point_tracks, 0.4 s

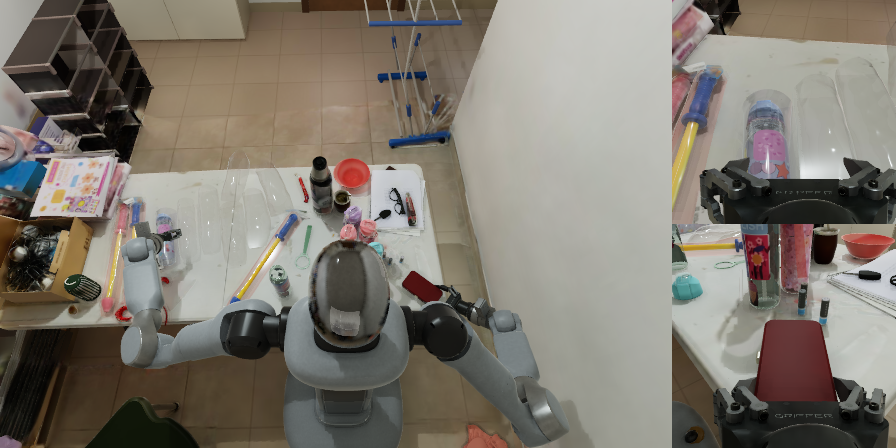R 365 272 1410, -67 -22 71, 62 -69 37, 82. L -687 30 1476, -14 -22 96, 98 -17 11, 101. Camera 1410, -1 -48 -88
0: (457.8, 305.7, 1.324)
1: (422.8, 304.0, 1.391)
2: (436.7, 284.1, 1.429)
10: (157.7, 239.1, 1.360)
11: (182.7, 228.8, 1.482)
12: (152.1, 233.9, 1.469)

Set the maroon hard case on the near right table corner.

0: (456.4, 307.3, 1.345)
1: (424.8, 302.1, 1.421)
2: (434.0, 289.2, 1.445)
10: (149.3, 238.1, 1.375)
11: (173.4, 227.3, 1.498)
12: (143.3, 234.9, 1.483)
